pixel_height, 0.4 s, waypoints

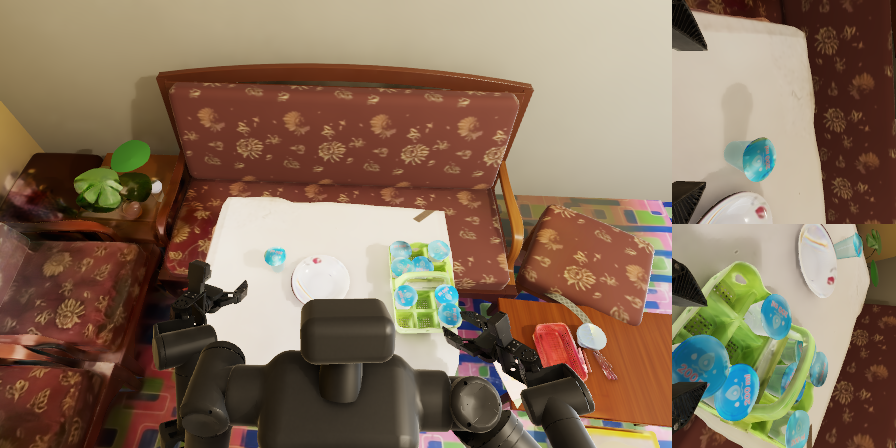R 341 1119 405, -50 58 65, 79 0 61, 69. L -303 1082 528, 26 58 77, 95 -3 -31, 108. Camera 1232, 0 84 55, 100 0 0

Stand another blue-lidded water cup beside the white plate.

R464324111501503499501
